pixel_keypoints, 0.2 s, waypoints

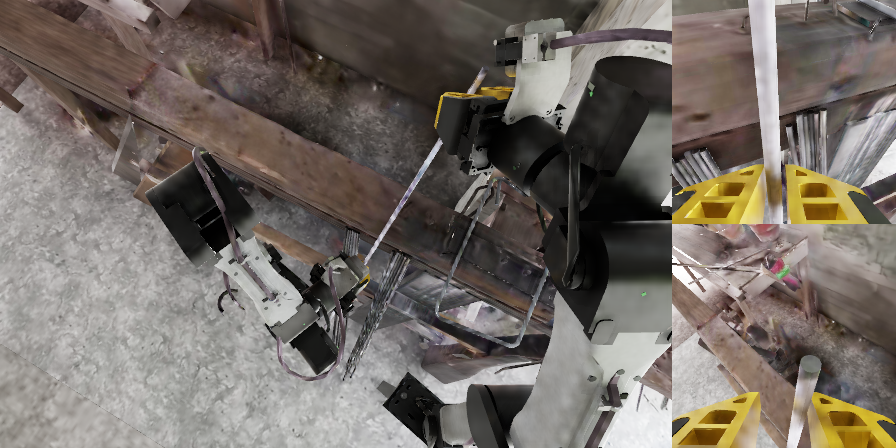R 134 -130 451, -37 -64 68, 93 -22 30, 23. L 48 86 825, 72 -47 52, 65 71 -26, 8. Camera 874, 0 -29 -96

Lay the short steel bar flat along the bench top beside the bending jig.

R706411494607323492645312495 L480618497529571497522560494
